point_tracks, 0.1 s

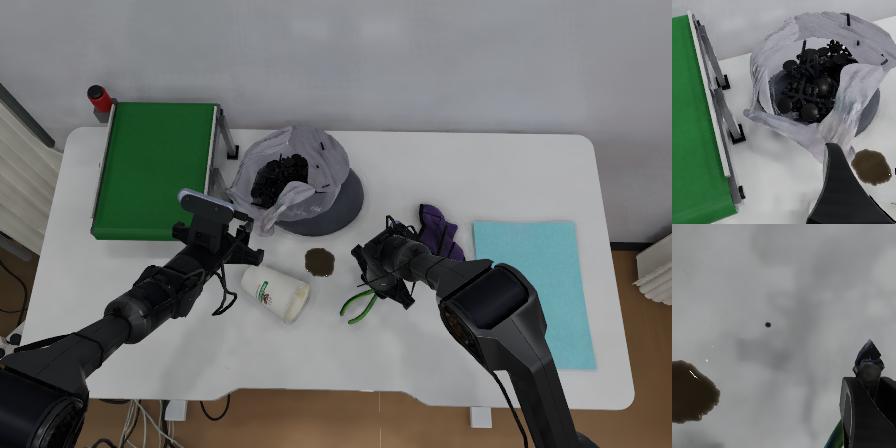R 86 120 1076, 2 37 93, 68 68 -29, 11. L -161 0 918, 27 -41 87, 94 31 -15, 35. Camera 1116, -1 -37 -93
0: (384.2, 268.1, 0.965)
1: (375.1, 280.9, 1.081)
2: (386.5, 292.5, 1.072)
10: (202.1, 258.0, 0.813)
11: (252.9, 229.2, 0.913)
12: (222.2, 218.9, 0.922)

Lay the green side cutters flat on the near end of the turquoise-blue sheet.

0: (383.8, 267.2, 0.963)
1: (376.6, 282.5, 1.078)
2: (383.9, 289.9, 1.072)
10: (202.1, 257.9, 0.813)
11: (253.1, 229.1, 0.913)
12: (222.0, 218.8, 0.922)
